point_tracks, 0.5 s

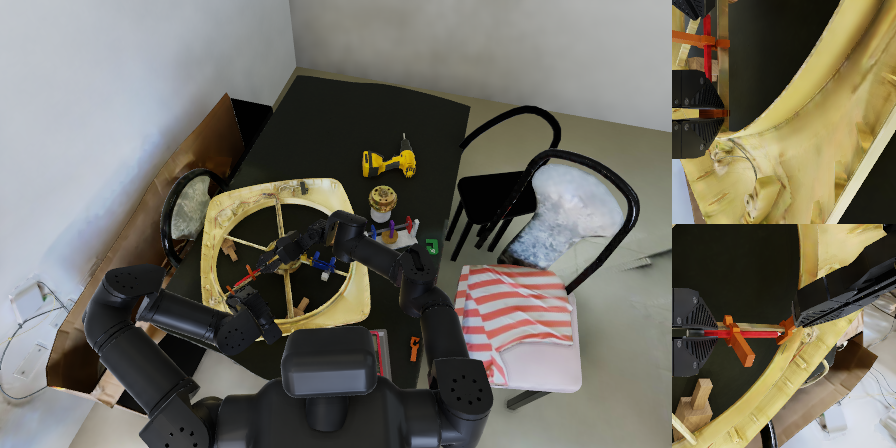R -236 138 1239, -72 49 50, -58 -82 -2, 6. L -308 220 1181, -45 -5 89, -76 54 -36, 8. Camera 1185, -2 -57 -82
0: (286.8, 249.8, 1.179)
1: (264.7, 270.3, 1.239)
2: (260.0, 263.6, 1.239)
10: (244.7, 305.2, 1.074)
11: (231.2, 298.7, 1.176)
12: (239.1, 293.1, 1.186)

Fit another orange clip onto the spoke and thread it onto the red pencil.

0: (286.8, 249.7, 1.179)
1: (264.2, 269.4, 1.239)
2: (260.5, 264.3, 1.239)
10: (239.6, 296.8, 1.069)
11: (231.1, 295.3, 1.176)
12: (236.7, 291.4, 1.183)
